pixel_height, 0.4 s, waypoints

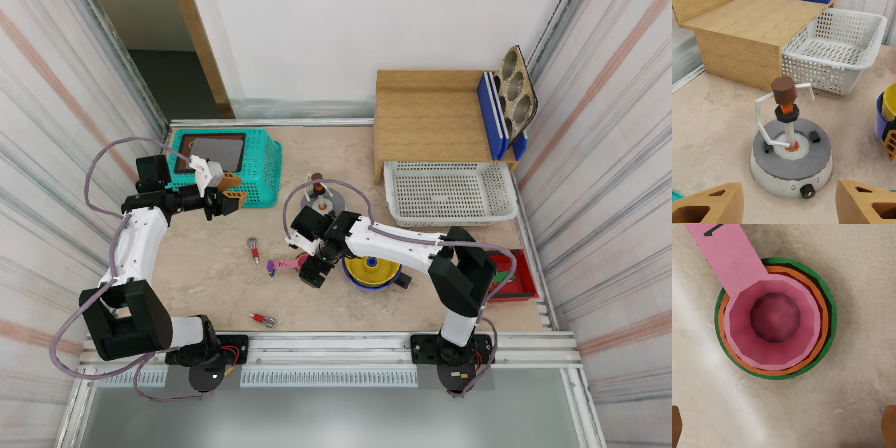R -52 880 371, -25 96 13, 46 0 89, 86. L -234 714 489, 87 29 40, 43 -1 -90, 38. Camera 960, -1 88 48, 100 1 0

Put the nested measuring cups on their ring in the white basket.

R314261089502498504501 L240189246500500500501
